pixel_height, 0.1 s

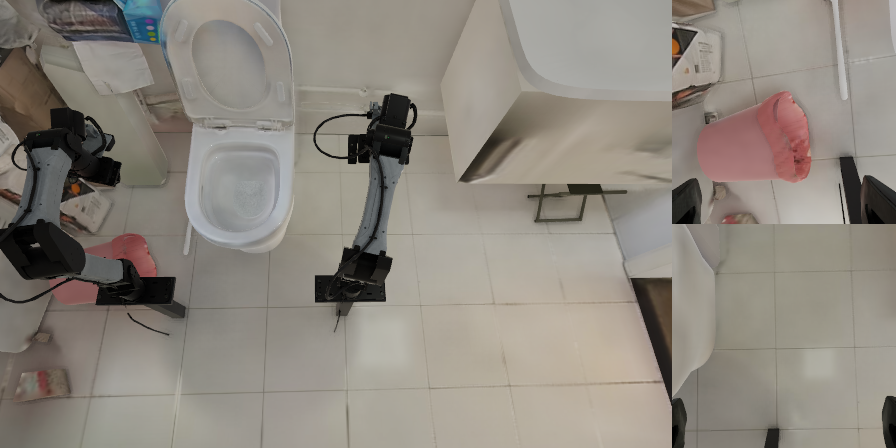R 139 818 538, -1 87 49, 100 0 2, 98. L -592 945 519, -15 96 21, 98 18 -11, 78. Camera 1505, 5 92 38, 100 -5 0

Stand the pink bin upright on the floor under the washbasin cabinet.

L108185483483514526491
